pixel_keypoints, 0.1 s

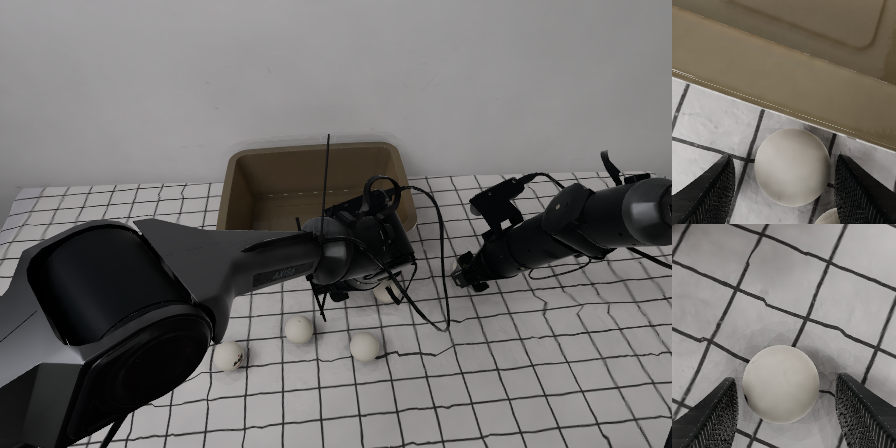R 210 68 641, -22 32 92, 85 -40 34, 51. L 32 80 639, -5 28 96, 92 -37 16, 52. Camera 546, -3 -69 -73

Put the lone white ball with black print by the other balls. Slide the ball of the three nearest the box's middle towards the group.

R680532511616578511647549508 L529554510540564508501590510
